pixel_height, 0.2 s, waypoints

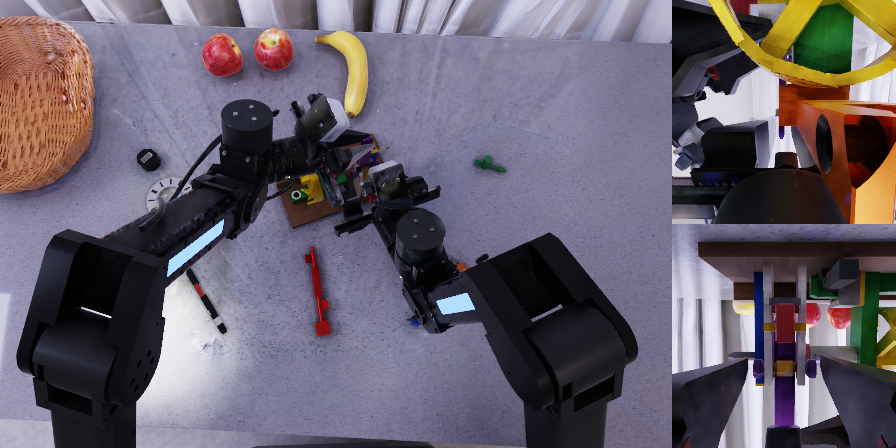R 51 682 326, -35 26 90, -93 0 -36, 57. L 39 604 342, 90 26 36, -37 -1 93, 15. Camera 766, 0 94 34, 100 0 0

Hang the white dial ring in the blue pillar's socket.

R373184096502498501499 L350149166499501501500
